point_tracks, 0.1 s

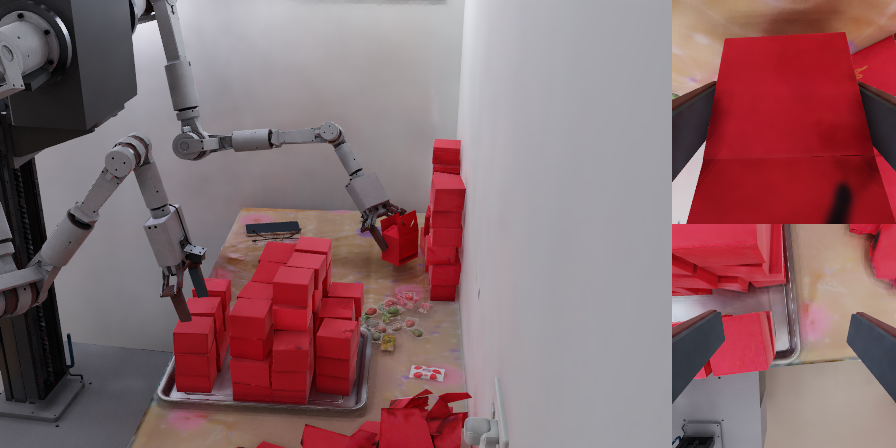R -255 154 1562, 25 90 36, -21 42 -89, 78. L 151 50 2130, 48 86 -18, 74 -28 62, 75. Camera 990, 0 -91 -41
0: (174.4, 250.2, 1.518)
1: (204.7, 295.7, 1.605)
2: (185.6, 323.0, 1.518)
10: (373.4, 202.9, 2.152)
11: (410.2, 238.8, 2.160)
12: (383.6, 250.3, 2.101)

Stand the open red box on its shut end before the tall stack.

0: (174.6, 250.1, 1.518)
1: (204.9, 295.6, 1.605)
2: (185.7, 322.9, 1.518)
10: (373.6, 203.6, 2.154)
11: (409.9, 239.5, 2.161)
12: (384.8, 250.4, 2.103)
